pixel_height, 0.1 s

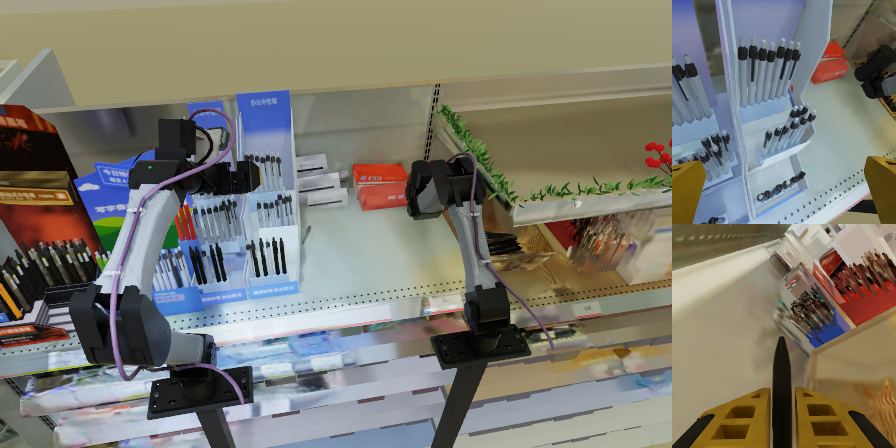R 392 782 1107, 92 -1 39, 29 69 -67, 10. L -216 533 762, 35 53 77, 94 -25 -25, 93. Camera 1004, 0 66 76, 100 0 0

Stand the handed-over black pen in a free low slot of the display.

R454176238503481507495 L252171484517516492500
